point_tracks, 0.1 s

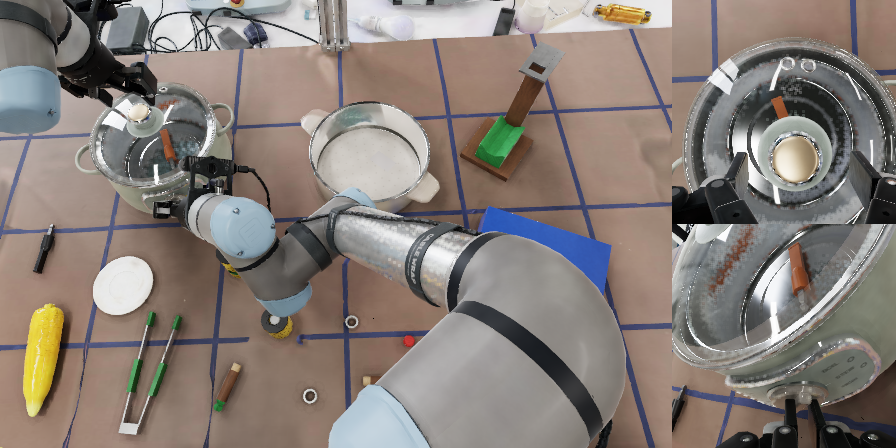R -291 -32 808, -57 -12 81, 82 0 58, 11. L -355 -214 747, 5 17 99, 100 -2 -4, 70. Camera 800, -5 -41 -91
0: (201.1, 213.1, 0.710)
1: (171.9, 206.6, 0.799)
2: (189.1, 207.1, 0.817)
10: (88.2, 63.3, 0.629)
11: (156.3, 99.3, 0.745)
12: (105.2, 101.1, 0.749)

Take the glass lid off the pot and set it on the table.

0: (186.5, 213.5, 0.697)
1: (170.0, 207.3, 0.798)
2: (187.5, 205.3, 0.810)
10: (88.1, 63.0, 0.629)
11: (156.2, 99.0, 0.745)
12: (105.1, 100.9, 0.749)
